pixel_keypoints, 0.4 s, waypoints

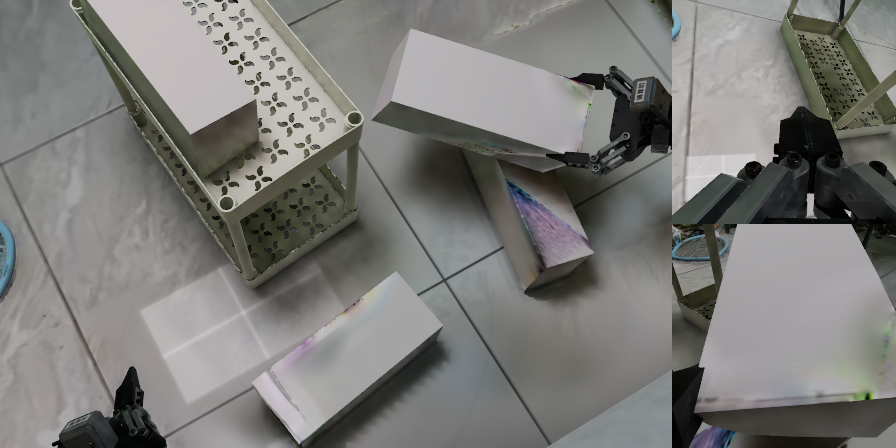R 275 -137 1077, -90 -12 42, 25 -94 25, 99. L -235 173 965, -9 -67 74, 88 -40 -26, 0. Camera 1185, 0 -34 -94

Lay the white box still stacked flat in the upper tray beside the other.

R776285482672288498699213484 L288856500
